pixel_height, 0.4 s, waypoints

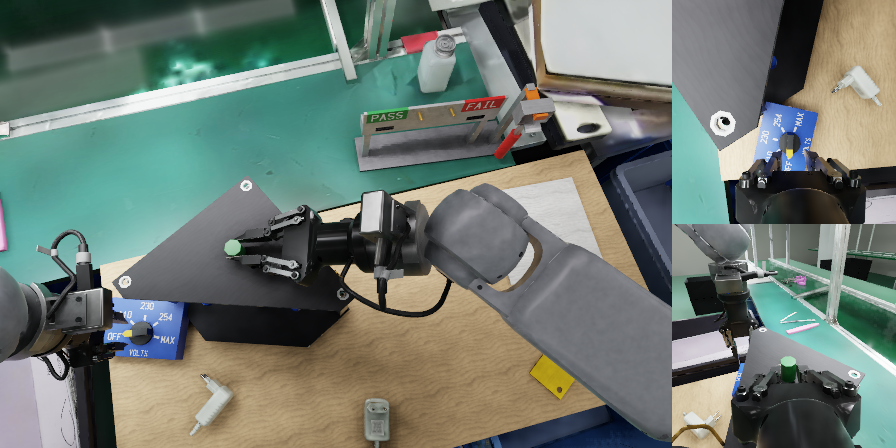R -131 532 127, -91 42 5, 5 -1 100, 20. L -322 665 30, 1 100 -1, 17 -1 -99, 30. Camera 768, 0 96 29, 100 0 0

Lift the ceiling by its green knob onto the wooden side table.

R271141259500532500480 L156353178513476479501
